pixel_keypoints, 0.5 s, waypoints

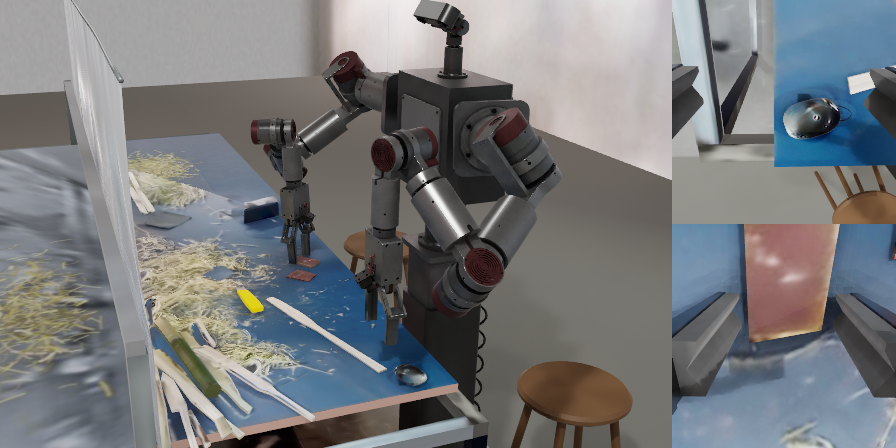R -100 89 2168, 6 95 31, -50 30 -81, 53. L 84 205 1486, -1 93 37, -34 -35 88, 82. Camera 841, 0 -94 -34

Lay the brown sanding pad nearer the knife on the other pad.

R461478497472533499456548496 L546576500534644500555682499
